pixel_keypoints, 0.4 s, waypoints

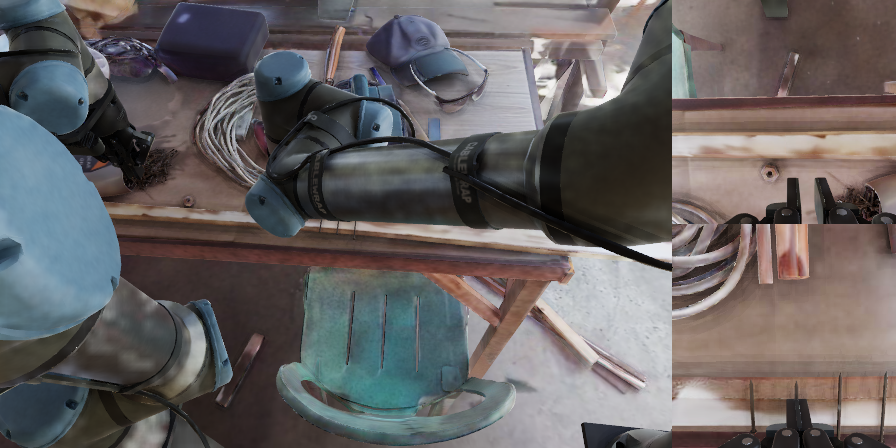R -60 -21 878, 6 57 82, 99 6 -11, 1. L -352 -93 821, 5 56 82, -99 -6 10, 13. Camera 759, -5 -56 -82

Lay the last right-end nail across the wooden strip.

R460421502462484502475485501 L267344500289420500309421500
